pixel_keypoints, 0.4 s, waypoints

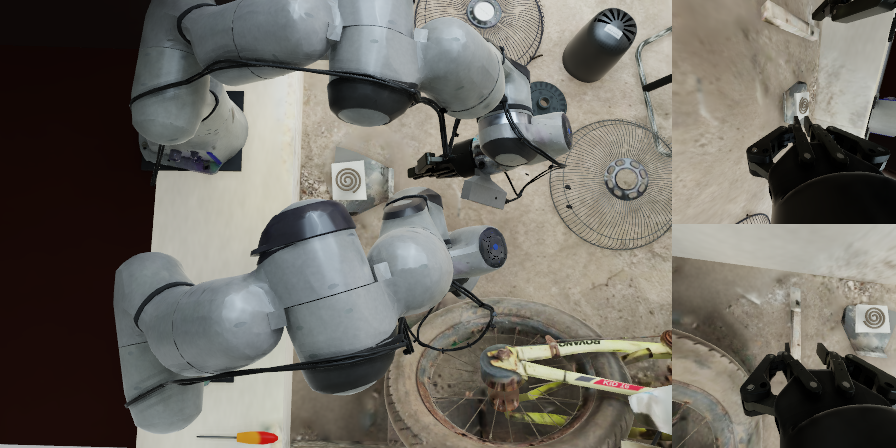R 124 91 1345, -40 16 90, -8 -99 14, 52. L 173 -110 1371, -71 17 68, -70 -13 -70, 14. Camera 1438, 1 -17 -99

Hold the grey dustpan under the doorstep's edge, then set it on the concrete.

done
